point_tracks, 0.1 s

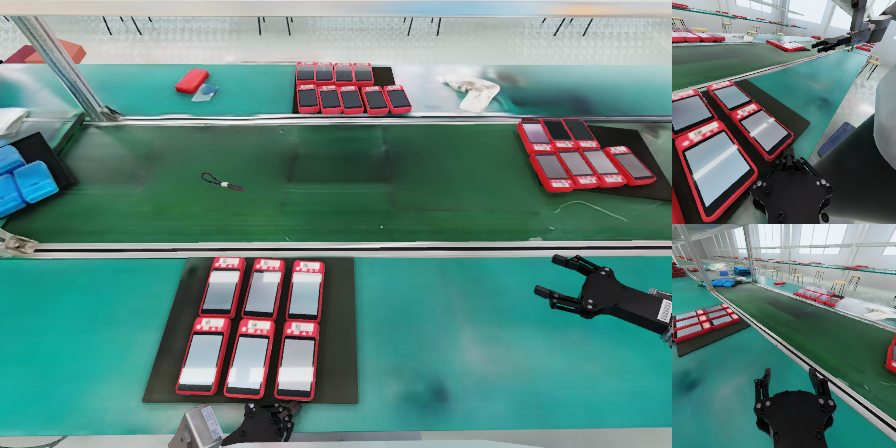R 364 87 491, -68 -31 66, 68 -61 41, 70. L -64 291 462, 74 -23 63, 64 52 -56, 0. Camera 560, 1 -56 -83
0: (652.0, 312.9, 0.411)
1: (541.8, 294.8, 0.473)
2: (562.1, 258.6, 0.510)
10: (220.3, 464.8, 0.387)
11: (299.0, 413.2, 0.457)
12: (291.8, 402.2, 0.468)

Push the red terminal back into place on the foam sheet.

0: (654.6, 314.7, 0.412)
1: (544.0, 296.2, 0.474)
2: (564.5, 260.1, 0.510)
10: (217.9, 463.8, 0.387)
11: (296.3, 411.3, 0.458)
12: (289.0, 400.5, 0.469)
